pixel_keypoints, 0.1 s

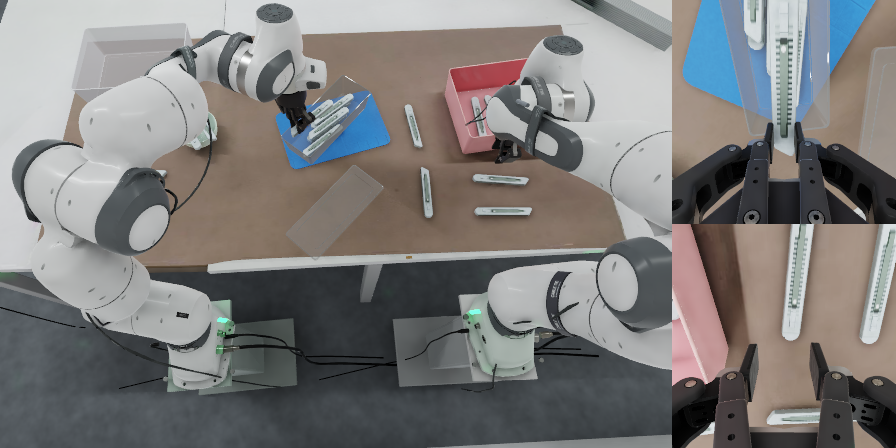R 419 -183 1043, 3 41 91, 0 91 -41, 41. L -102 -259 1070, 4 40 91, 70 64 -31, 22. Camera 1026, -2 -37 -93

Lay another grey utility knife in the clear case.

R690367511670394509672421515 L465316520471362523466356516
